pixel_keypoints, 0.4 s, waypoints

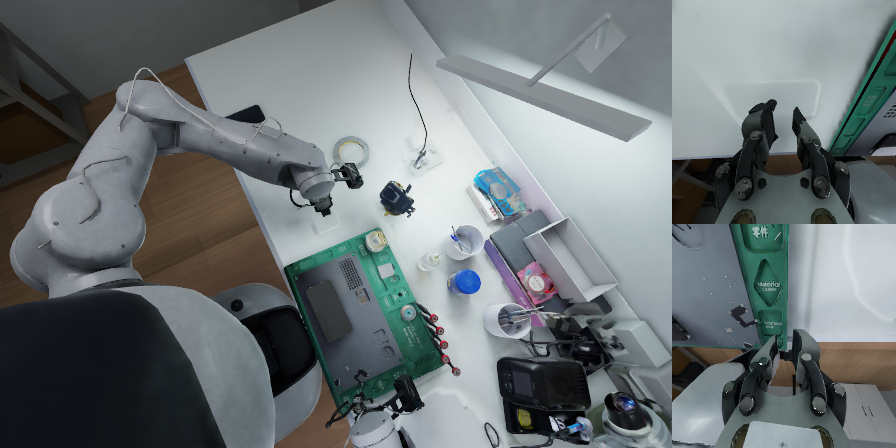R 67 439 768, -3 24 97, 40 89 -21, 19. L -36 -49 912, 8 25 97, 40 88 -26, 19. Camera 911, 0 -28 -96

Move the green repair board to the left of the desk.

R534800500525762499530783501 L511499476516521481512507478
